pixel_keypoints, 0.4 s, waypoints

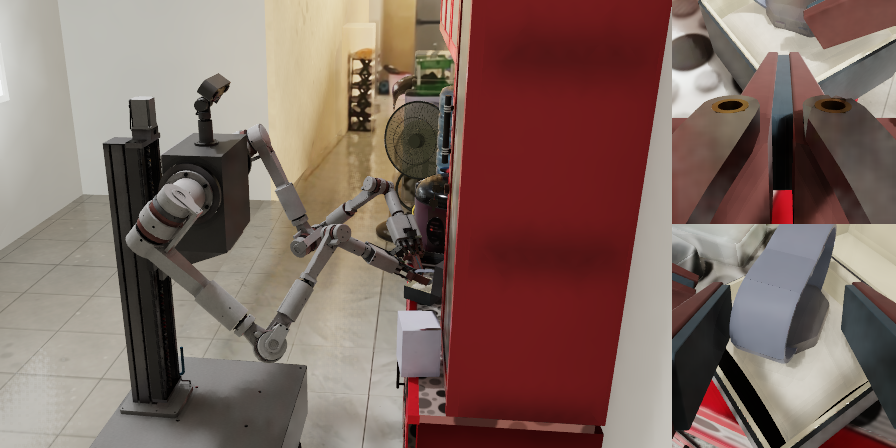R 242 152 1984, 82 39 41, 29 33 -90, 46. L 246 137 2044, 26 79 -55, -95 11 -29, 0. Base. Head 0 35. Camera 884, 0 -94 -34

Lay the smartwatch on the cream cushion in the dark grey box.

R551531495579550496589564492 L570518500579568501585567501 E500500
